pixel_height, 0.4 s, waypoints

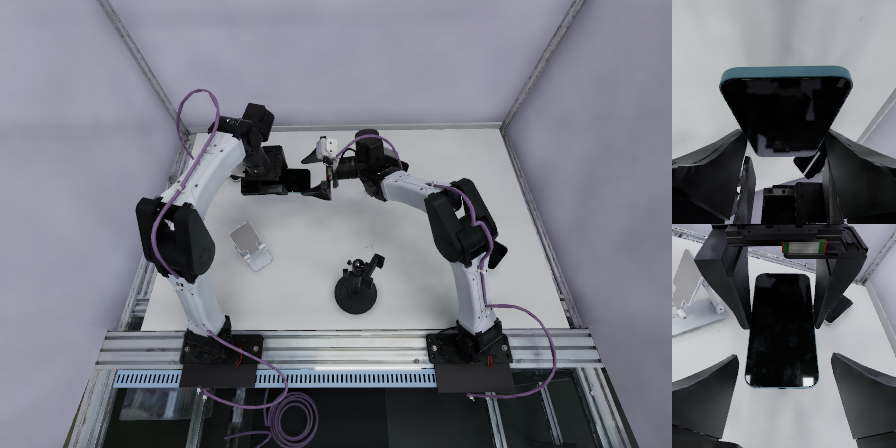R -97 679 542, -100 9 0, -3 -29 96, 89. L -163 686 540, 3 96 27, -2 -27 96, 70. Camera 847, -2 87 50, 100 2 0

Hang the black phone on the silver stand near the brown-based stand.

R304179152497502499501 L282179161500500500459
